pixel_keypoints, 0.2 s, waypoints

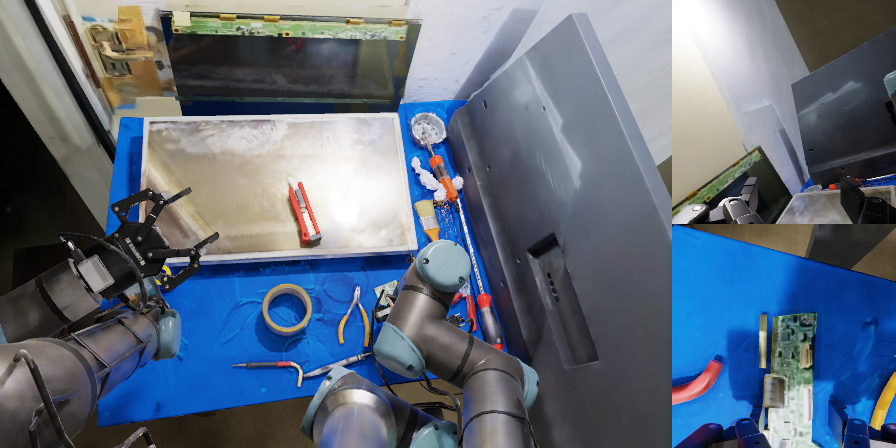R 124 179 995, -11 39 91, -92 31 -24, 57. L -195 -15 723, 79 -52 32, 50 85 16, 70. Camera 975, 10 -40 -91

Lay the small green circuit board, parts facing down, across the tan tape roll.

R577610497581622498544644497 L290552500384526500348443499
